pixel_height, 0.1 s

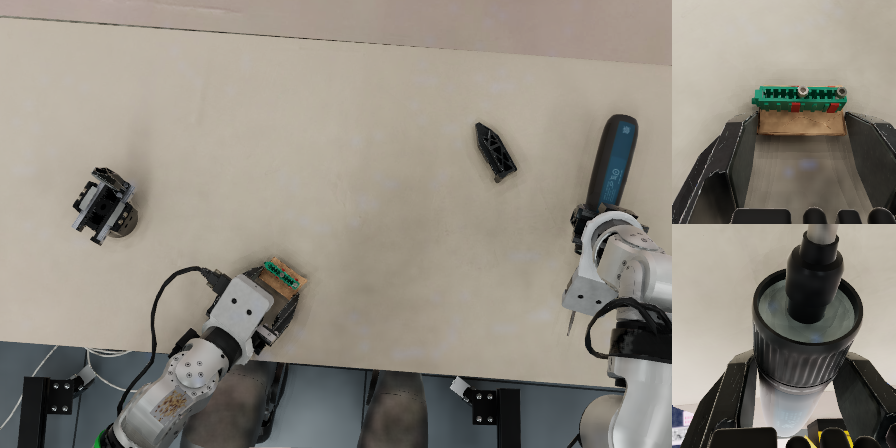R 307 960 194, 13 89 43, -96 0 29, 38. L -72 992 117, 50 54 67, 80 0 -60, 50. Camera 1010, 0 98 19, 100 0 0

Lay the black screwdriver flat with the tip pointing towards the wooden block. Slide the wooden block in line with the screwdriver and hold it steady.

R600216052502500500462 L276286018500499499457
